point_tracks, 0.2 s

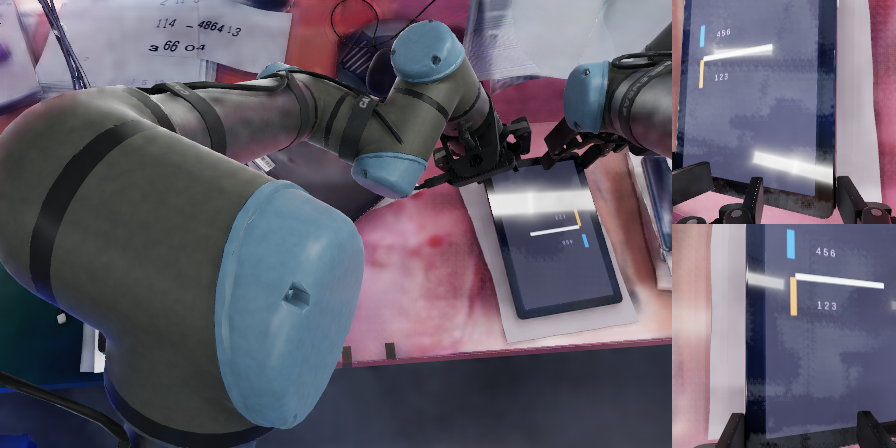R 355 -94 905, -31 51 80, -91 6 -40, 74. L 245 -83 895, 47 37 80, -88 30 37, 52. Camera 826, 0 -46 -89
0: (618.4, 111.9, 0.809)
1: (586.8, 162.7, 0.924)
2: (540.7, 163.8, 0.886)
10: (473.4, 130.9, 0.799)
11: (472.9, 177.7, 0.908)
12: (518.6, 162.0, 0.881)

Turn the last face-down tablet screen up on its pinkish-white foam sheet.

0: (614.1, 117.5, 0.818)
1: (582.4, 167.3, 0.932)
2: (537.4, 168.4, 0.894)
10: (474.0, 137.3, 0.805)
11: (474.1, 182.8, 0.915)
12: (519.1, 167.5, 0.887)
